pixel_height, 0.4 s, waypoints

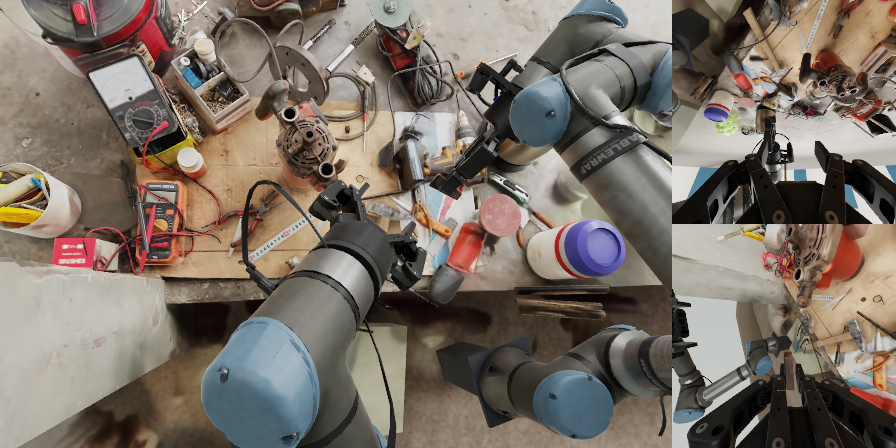R 282 608 186, -52 57 -64, 36 82 44, 18. L 134 478 110, 46 69 56, -77 0 63, 72. Camera 908, 14 97 18, 99 -14 0

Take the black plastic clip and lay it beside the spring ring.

R449185300500500500482 L367214454491500508499
